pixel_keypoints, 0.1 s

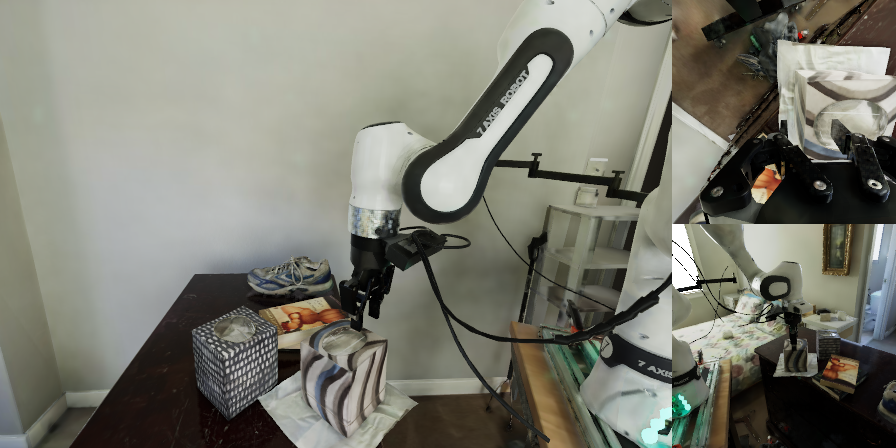R 55 176 578, -5 96 27, -65 17 -74, 53. Camera 477, 5 -96 -27

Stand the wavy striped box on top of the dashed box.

R530580521537652523513679519
